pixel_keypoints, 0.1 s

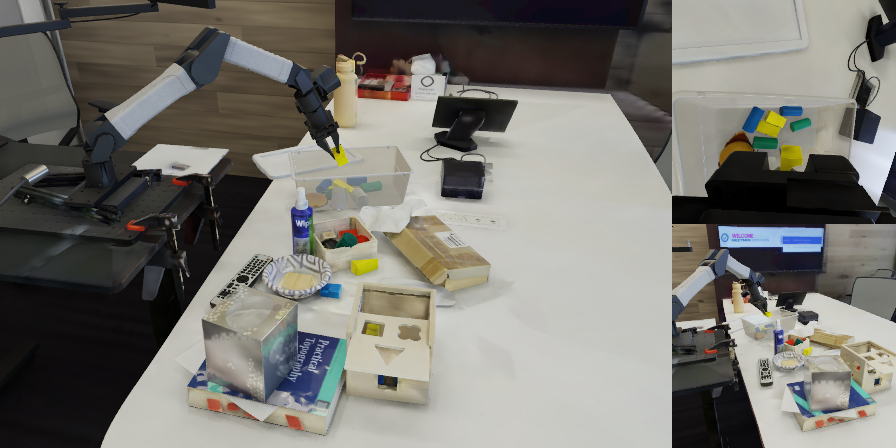R 0 -192 1499, 38 64 67, 90 -42 -12, 13. Camera 726, 0 -87 -50

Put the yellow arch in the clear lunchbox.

R482360515497410514503406516
